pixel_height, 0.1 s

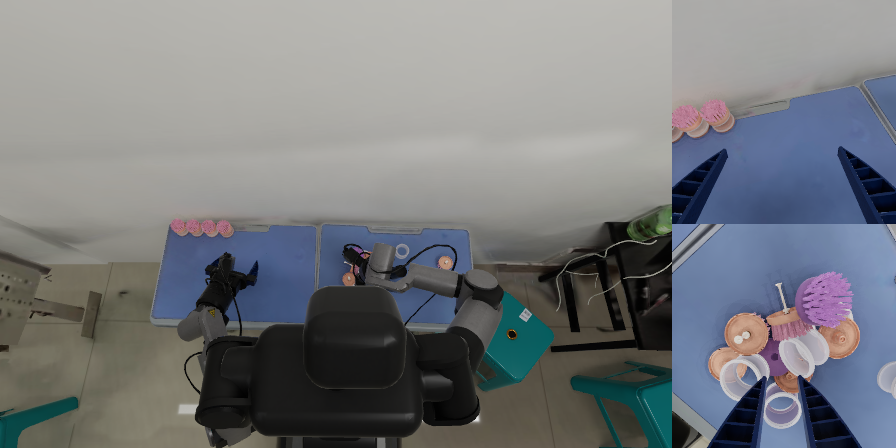R 98 1272 291, -10 98 17, 65 -6 75, 28. L -330 1181 320, 19 56 81, 97 1 -23, 102. Camera 1364, -1 93 36, 100 1 0

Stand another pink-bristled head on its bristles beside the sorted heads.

R361276091501500499501
